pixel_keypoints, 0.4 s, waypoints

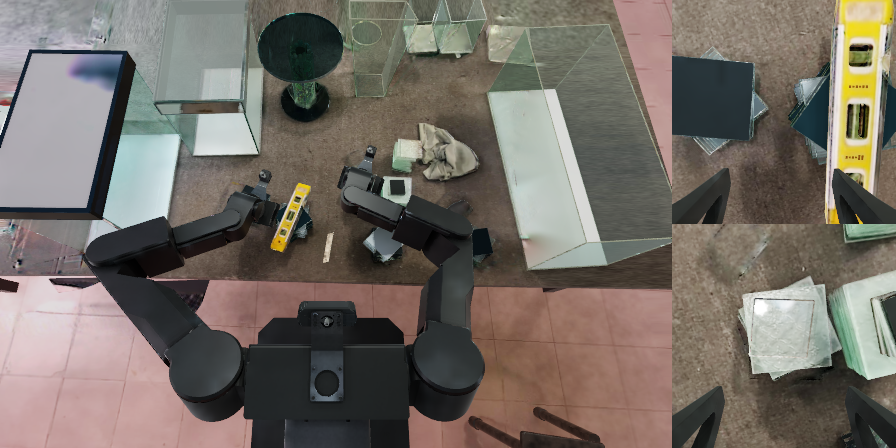R 78 -118 1167, 11 -3 99, 94 33 -9, 77. L -208 -37 1104, 9 4 100, 94 32 -10, 64. Camera 1179, 1 -33 -94

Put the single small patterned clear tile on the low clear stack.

R526435497512431497544448496 L415476500443489500414473500
